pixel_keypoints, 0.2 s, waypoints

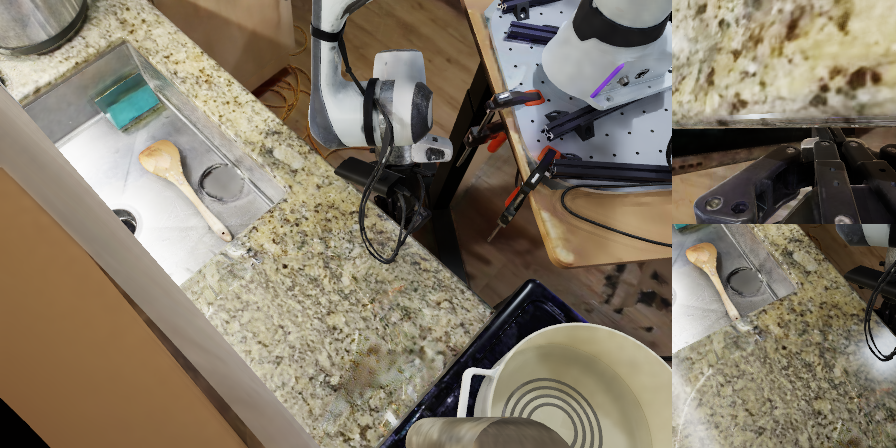R 126 34 895, 7 89 44, -58 -32 75, 0. Camera 911, 0 -38 -93

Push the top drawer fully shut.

R561443498566534496557526501
